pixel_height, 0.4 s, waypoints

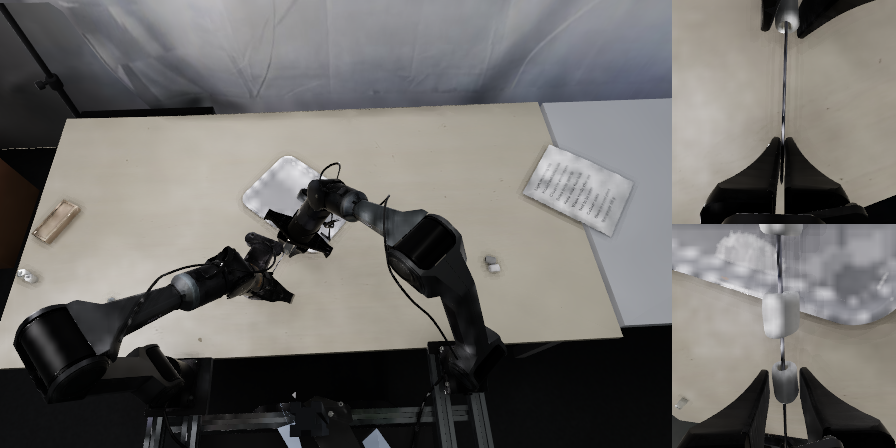R -111 865 382, -44 89 -13, 84 35 -42, 23. L -153 849 284, 8 97 22, 92 1 -40, 2. Camera 925, 0 89 46, 100 0 0

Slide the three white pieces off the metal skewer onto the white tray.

R288248057500501500491 L265286077500500500498
